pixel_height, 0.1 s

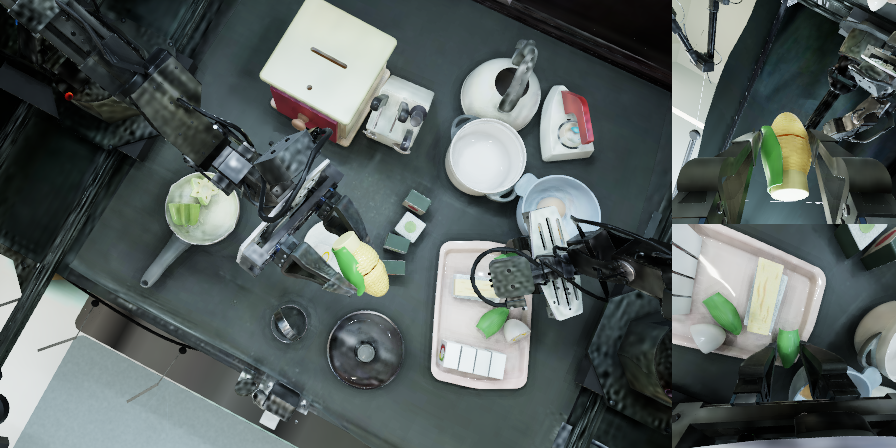R 277 689 20, -28 96 1, -22 -8 97, 28. L 25 480 5, 78 -2 -63, 57 44 69, 40. Camera 717, 0 99 12, 100 0 0

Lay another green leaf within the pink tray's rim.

R514267024497500499512 L361267231467499526460
